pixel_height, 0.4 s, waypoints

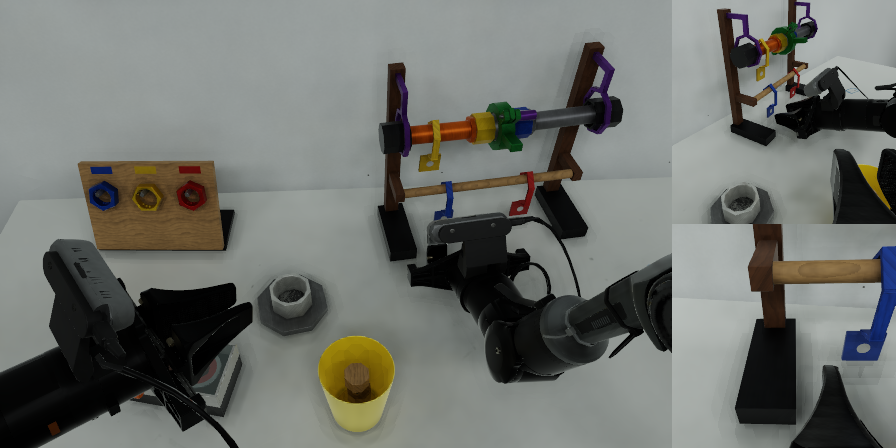R 128 542 504, -14 27 95, 99 0 15, 41. L -103 377 278, 77 17 61, 62 0 -78, 19. Camera 579, -3 71 70, 100 4 0

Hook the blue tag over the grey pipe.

R453234038501502501501 L229308202500500500501
